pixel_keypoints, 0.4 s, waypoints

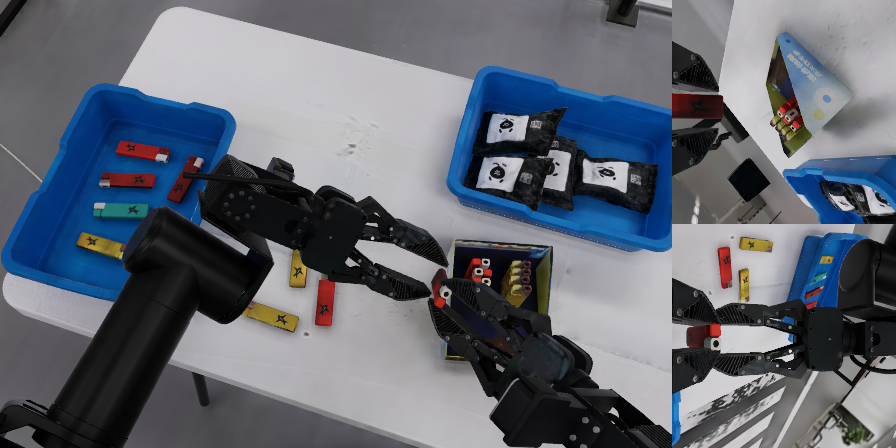R 121 80 705, -55 -49 67, 48 -85 -23, 23. L 104 55 749, 85 37 38, 47 -85 -22, 35. Camera 874, 0 -44 -90

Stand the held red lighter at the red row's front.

R701748499623644509645615518 L394484488485510540457573528
